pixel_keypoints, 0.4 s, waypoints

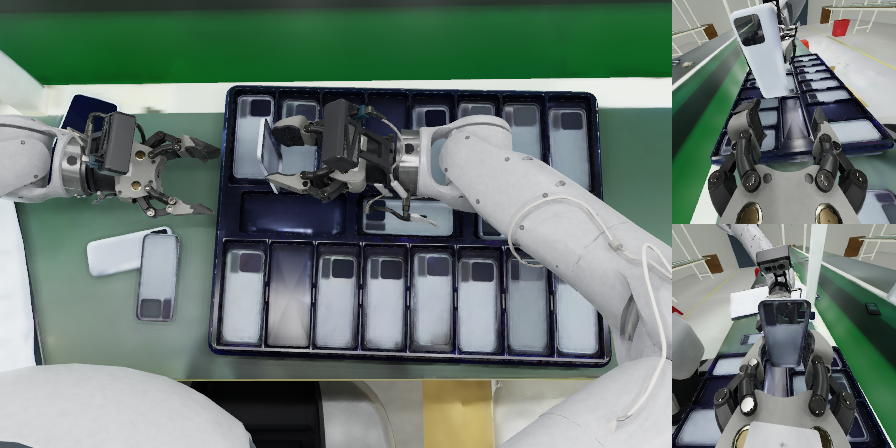R -74 -83 737, -99 -5 10, 7 -96 25, 53. L -160 -54 775, 99 10 4, -10 99 -12, 65. Camera 900, -3 -19 -98

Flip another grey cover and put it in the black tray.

R577395494480404540498349548 L254438477335534528358440504
